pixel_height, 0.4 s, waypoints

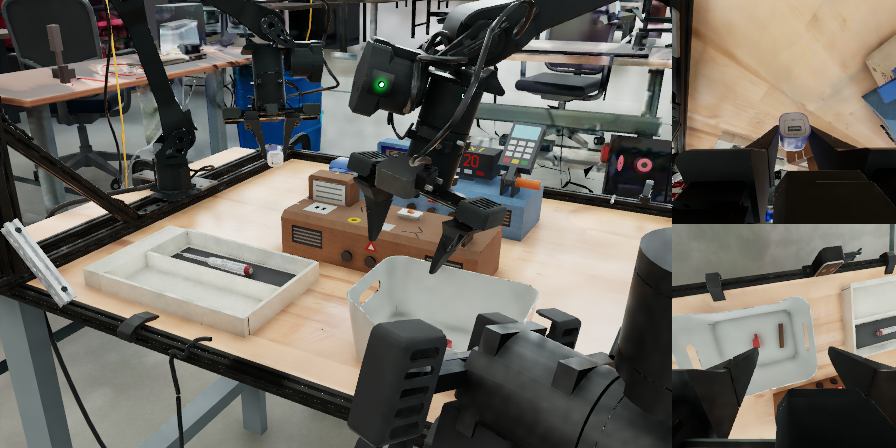R 77 298 650, -26 97 -3, -76 -18 63, 79. L -116 322 1122, 7 91 -42, 99 -1 16, 29. Camera 426, 0 38 92, 100 1 0

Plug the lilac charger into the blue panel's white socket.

R405247128500500500501 L289148117548544495471
